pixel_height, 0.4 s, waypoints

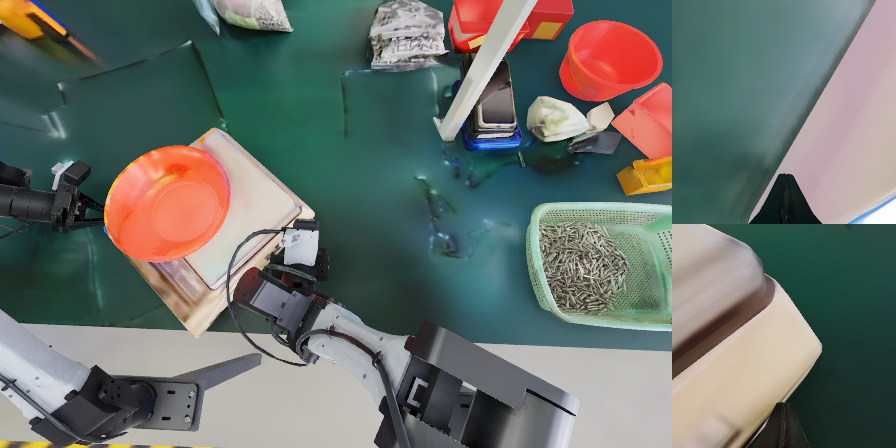R -75 579 174, -1 45 89, 100 8 -2, 0. L -480 589 219, 76 65 5, 64 -76 8, 0. Camera 617, -2 95 32, 100 2 0

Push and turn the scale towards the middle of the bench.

R304219059502498509500 L119228026495509495500
